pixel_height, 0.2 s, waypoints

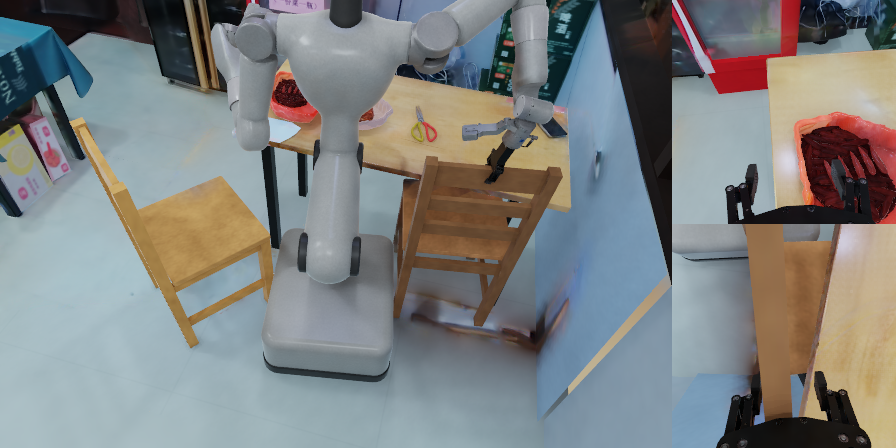R 493 954 1095, -17 98 14, 11 -12 99, 50. L -246 900 1659, 28 60 75, 94 -3 -34, 71. Camera 1073, 2 74 67, 100 -3 0

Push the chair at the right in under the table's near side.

R488168118506499499496
